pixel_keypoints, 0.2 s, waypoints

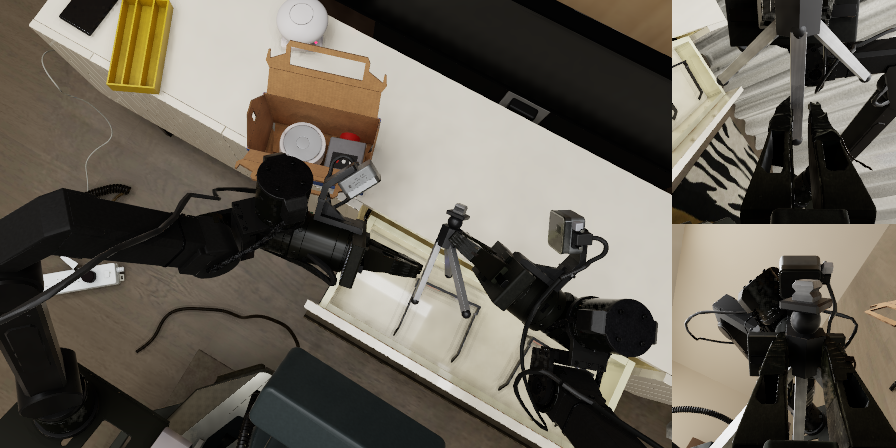R 134 15 561, -79 -60 -12, 5 -26 96, 22. L 90 55 574, 95 30 1, -8 27 -96, 10. Camera 869, 0 -18 -98

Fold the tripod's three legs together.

R693610500619524513614514488 L477536507578587465574554537
